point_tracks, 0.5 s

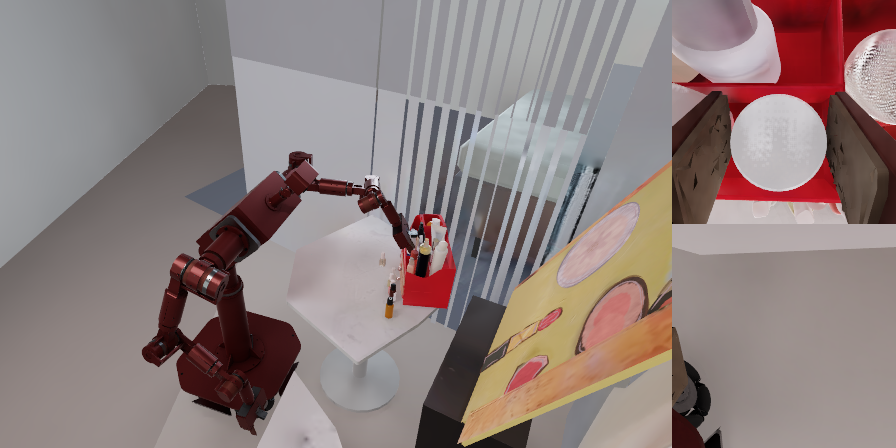R -310 794 1756, 15 84 53, -33 54 -77, 74. L 315 104 1834, 49 74 46, -10 57 -82, 32. Base. Camera 1321, 0 -83 -56
0: (250.9, 404.5, 1.693)
1: (263.7, 412.8, 1.792)
2: (252.7, 433.9, 1.720)
10: (399.4, 227.8, 1.779)
11: (412.0, 252.8, 1.813)
12: (411.4, 245.1, 1.856)
base: (0.000, 0.000, 0.000)

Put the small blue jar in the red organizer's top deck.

10: (399.0, 231.4, 1.790)
11: (411.7, 257.3, 1.818)
12: (410.9, 247.3, 1.873)
